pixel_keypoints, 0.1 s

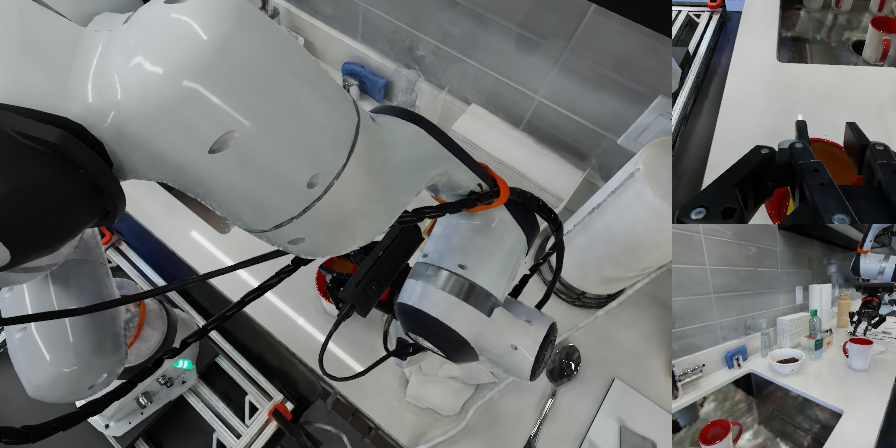R -4 63 714, -64 -21 74, 62 -71 34, 31. Camera 822, 1 -45 -90

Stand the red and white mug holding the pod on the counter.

R532541496473542504490505503
